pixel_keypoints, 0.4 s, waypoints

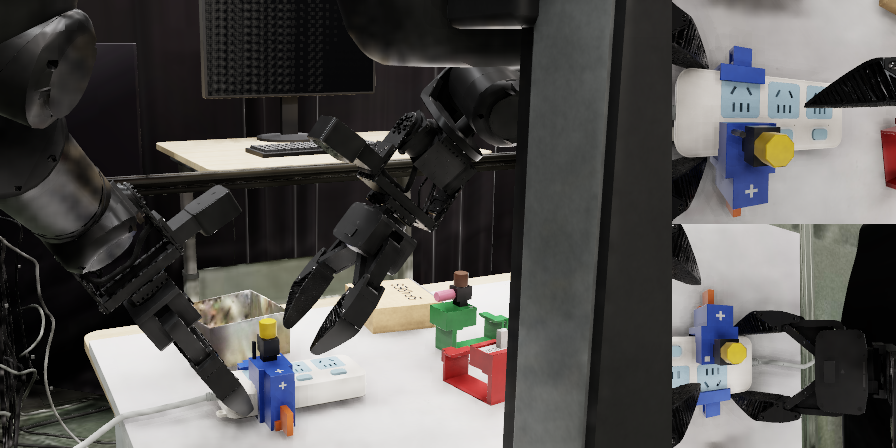R -41 126 900, -59 80 -7, -38 -20 90, 82. L -108 192 927, 53 75 40, 39 20 -90, 69. Camera 400, 0 -98 -21

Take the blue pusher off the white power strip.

R505592496454753498425704494 L338645500409771521397746481
